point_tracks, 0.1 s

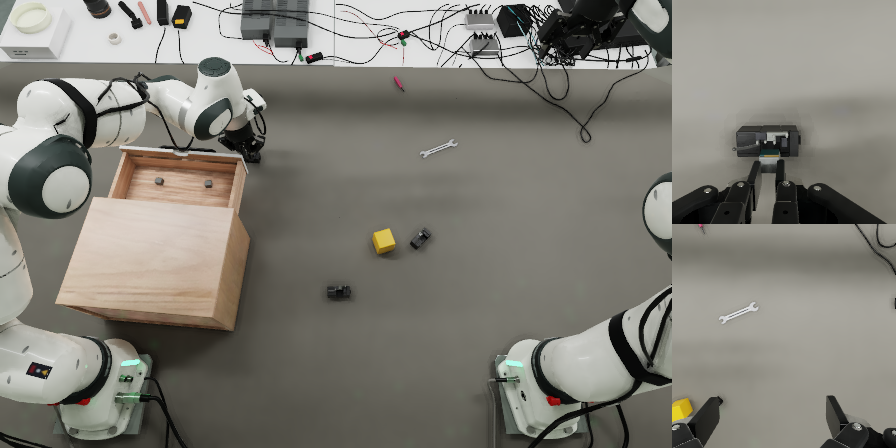R 484 -360 858, -4 42 91, 100 -2 6, 89. L -265 -208 1190, 0 39 92, 99 10 -4, 17. Camera 1074, 1 -39 -92
0: (596.2, 6.2, 0.749)
1: (536.3, 57.1, 0.855)
2: (585.2, 57.1, 0.861)
10: (238.3, 130.2, 1.079)
11: (253.3, 155.1, 1.189)
12: (241.3, 153.9, 1.191)

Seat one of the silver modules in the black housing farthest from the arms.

0: (596.2, 6.2, 0.749)
1: (536.3, 57.1, 0.854)
2: (585.2, 57.1, 0.861)
10: (238.6, 130.1, 1.082)
11: (250.7, 154.6, 1.192)
12: (244.1, 154.0, 1.193)
